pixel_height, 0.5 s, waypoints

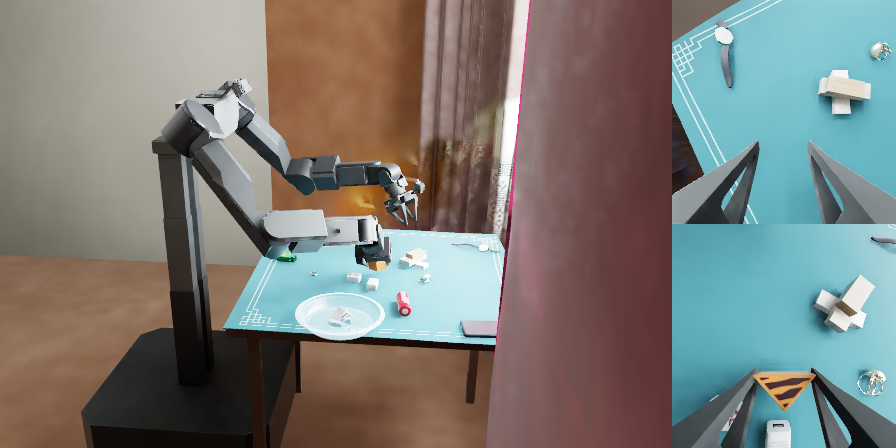R 125 769 1767, 22 80 56, 97 -15 -17, 59. L 245 716 2000, 40 87 -30, -61 0 -79, 55. Camera 816, 0 34 94, 100 0 0

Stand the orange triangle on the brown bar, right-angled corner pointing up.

R386254069472449462490 L409220100500500500501
